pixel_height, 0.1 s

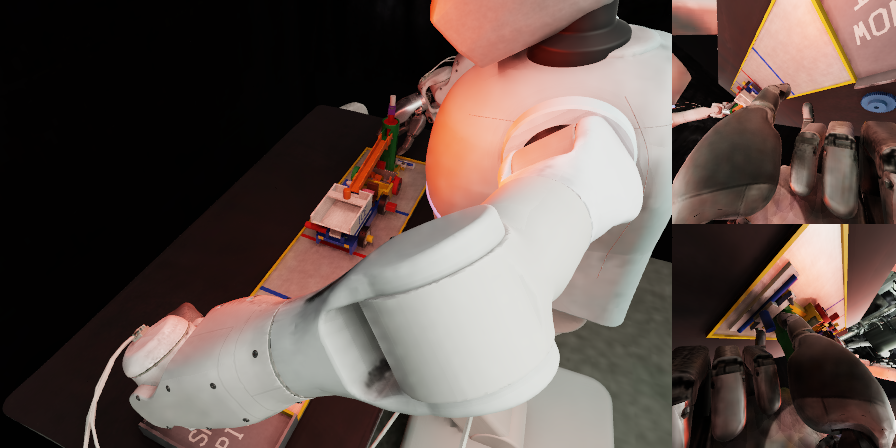R 161 718 1079, -18 91 -38, 90 0 -43, 28, tips -53 -74 197, -49 -110 197, -28 -77 96, -8 -81 90, 9 -89 81. L -172 614 388, 32 90 28, -88 18 44, 28, tips -52 75 195, -52 113 195, -29 79 95, -10 81 91, 9 87 82. Camera 765, 0 68 73, 100 0 0

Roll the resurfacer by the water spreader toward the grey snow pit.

R393151043500500500502t500499500i500501500m500500500 L225343151500500500501r500500500l500500500
